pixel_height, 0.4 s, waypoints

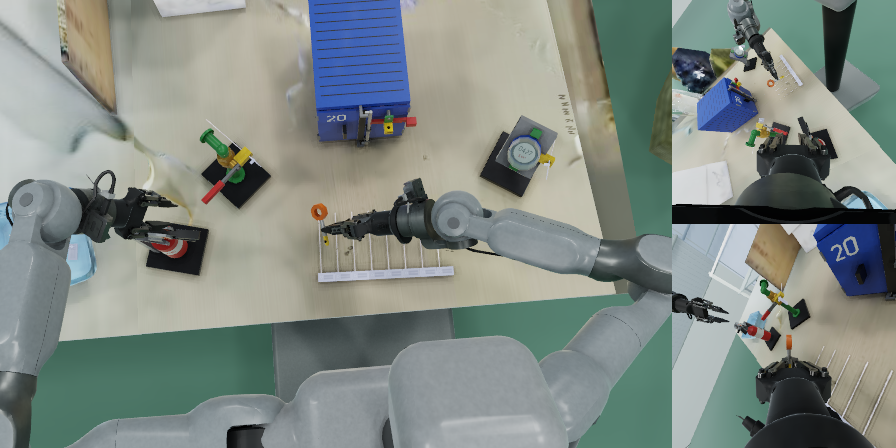R -26 1349 267, -82 57 3, 52 73 44, 9. L -324 1220 271, 46 87 18, -38 38 -84, 39. Camera 1492, 0 98 20, 100 0 0

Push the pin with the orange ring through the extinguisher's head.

R326229144500500500491 L232210252539537513505
